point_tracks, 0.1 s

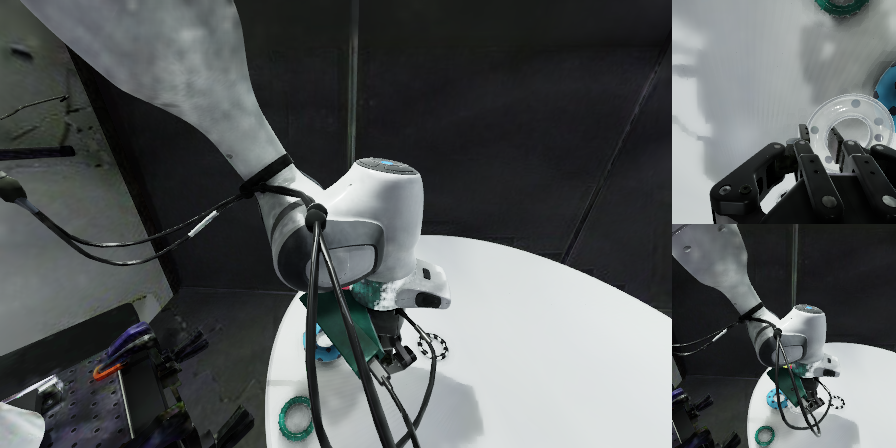R 70 239 432, 4 88 47, -54 -37 75, 24. Camera 473, -1 -88 -48
0: (379.2, 312.6, 0.376)
1: (385.2, 372.9, 0.415)
2: (368.2, 352.8, 0.449)

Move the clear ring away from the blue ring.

0: (392.7, 320.6, 0.380)
1: (391.4, 374.8, 0.427)
2: (380.7, 362.3, 0.446)
